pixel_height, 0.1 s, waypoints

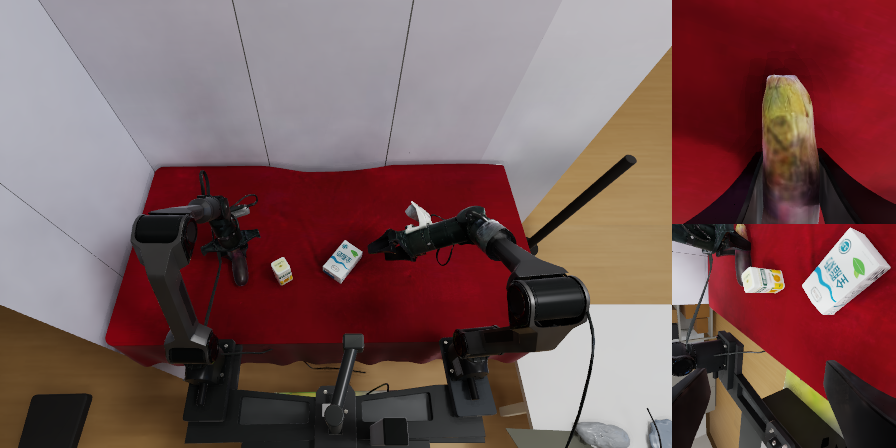R 107 802 402, -82 57 0, 57 81 17, 77. L -295 991 486, 6 99 -10, 94 -2 35, 31. Camera 1013, 0 86 51, 100 0 0

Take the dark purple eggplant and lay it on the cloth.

R382252212500501500501 L238256017500500500469
